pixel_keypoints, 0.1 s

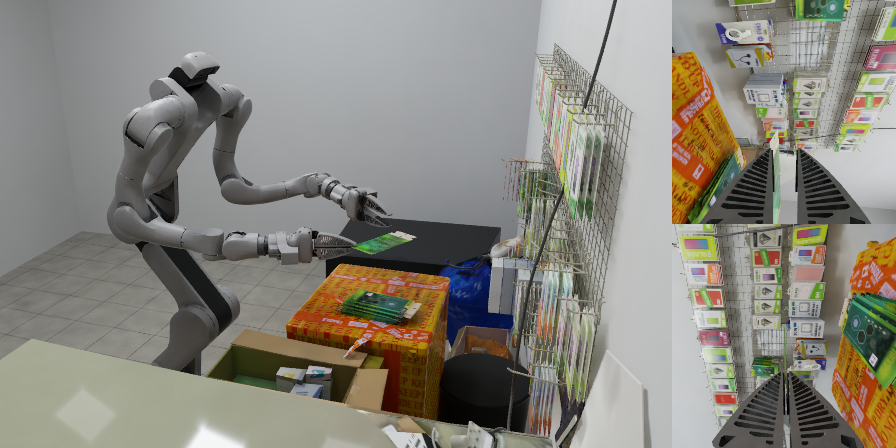R 45 64 1795, 100 0 -1, 0 94 34, 4. L 157 -16 1933, 61 37 -70, 6 -90 -42, 29. Camera 855, 0 -94 -34

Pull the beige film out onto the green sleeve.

R474533500516529501516537499 L528489502552495501552513497
